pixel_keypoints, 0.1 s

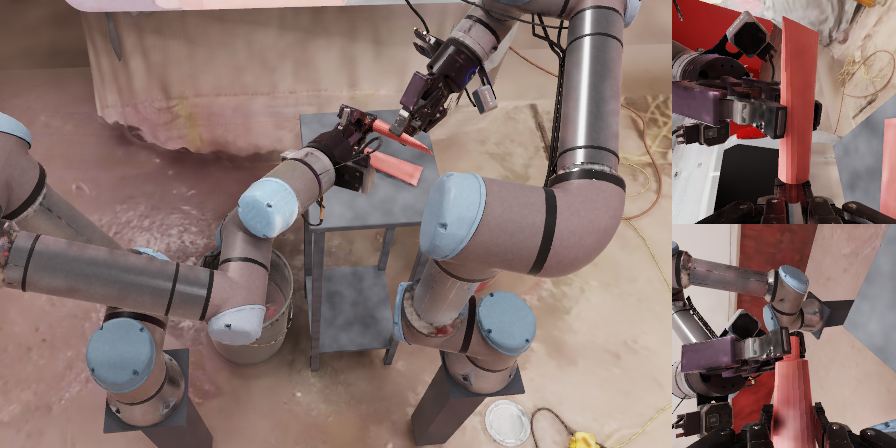R 112 -154 1017, -62 79 3, 39 27 88, 35. L 55 -175 1041, 50 -52 69, -6 78 63, 14. Camera 1892, 4 -53 -85

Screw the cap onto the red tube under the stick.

R608280495564361514568368484 L495389496529357496531342505
